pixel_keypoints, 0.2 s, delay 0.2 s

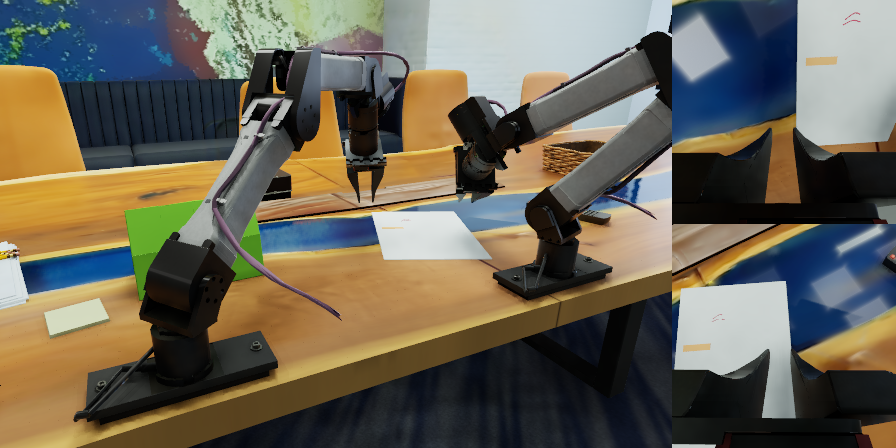R 285 -63 1000, 5 20 98, 100 3 -6, 25. L 62 -62 958, 6 76 65, 100 -5 -4, 25. Camera 363, 0 -94 -33

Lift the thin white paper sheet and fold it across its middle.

R651451524623478518646478521 L545414527557481528534483528
